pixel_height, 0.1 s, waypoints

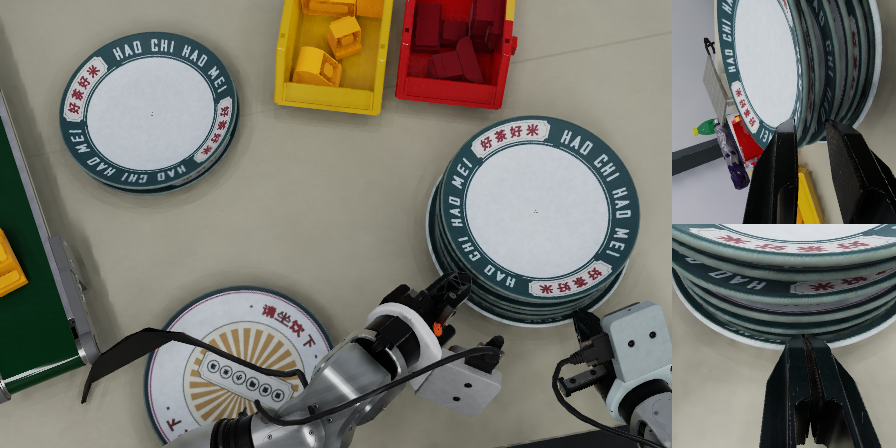R 235 864 234, -33 47 82, 93 0 37, 0. L 109 800 246, 59 53 61, -37 85 -38, 17. Camera 914, 0 93 36, 100 0 0

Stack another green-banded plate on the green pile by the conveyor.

R579322047498501501501 L464283114502501499499
